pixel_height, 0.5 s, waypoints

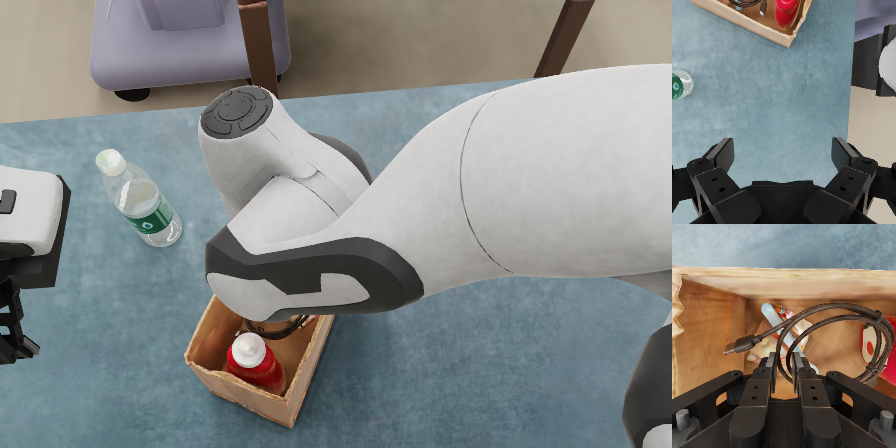R -68 744 334, 7 100 -3, -33 -1 -94, 14. L -302 559 211, -1 100 -3, 8 -3 -100, 85. Camera 866, 0 88 48, 100 0 0

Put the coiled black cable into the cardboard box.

R289280086501500503486 L035305307
